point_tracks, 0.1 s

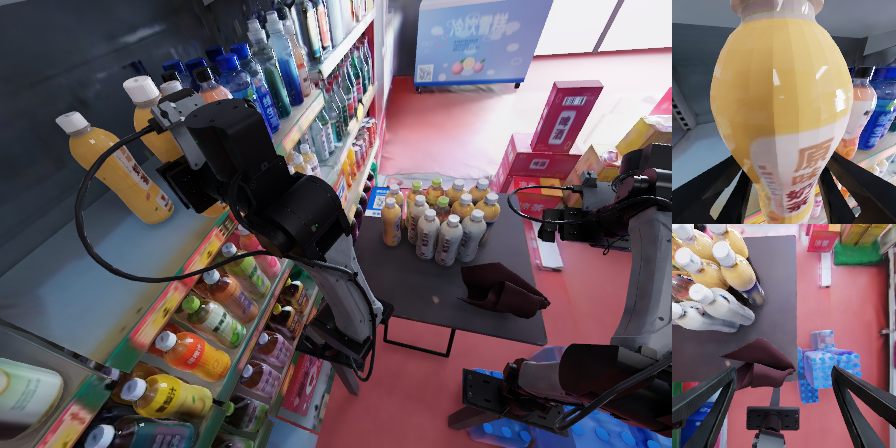R 501 26 548, 26 24 94, 95 13 -29, 98. L -226 -98 385, -78 -37 50, 60 -64 47, 60. Camera 799, -15 -66 -74
0: (611.1, 222.0, 0.435)
1: (536.6, 232.3, 0.565)
2: (603.4, 240.2, 0.530)
10: (232.7, 181.9, 0.325)
11: (208.5, 145.8, 0.403)
12: (162.0, 173.4, 0.366)

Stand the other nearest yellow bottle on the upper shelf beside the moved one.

10: (211.7, 169.4, 0.314)
11: (161.1, 135.7, 0.362)
12: (136.3, 150.7, 0.341)
